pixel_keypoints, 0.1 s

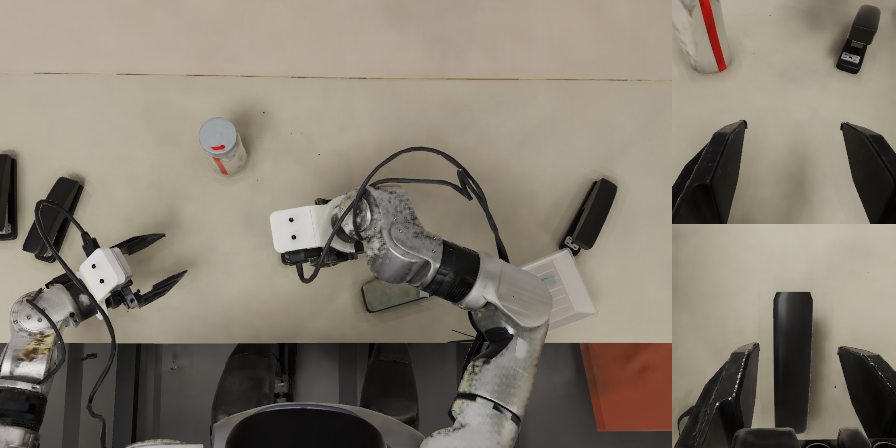R -28 25 782, -45 23 86, -17 -97 17, 45. L -221 45 783, 75 -41 52, 54 83 -12, 51. Camera 855, 3 -16 -99

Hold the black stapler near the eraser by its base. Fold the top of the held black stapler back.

R530492503480564492471486492 L275598508377590505356514507
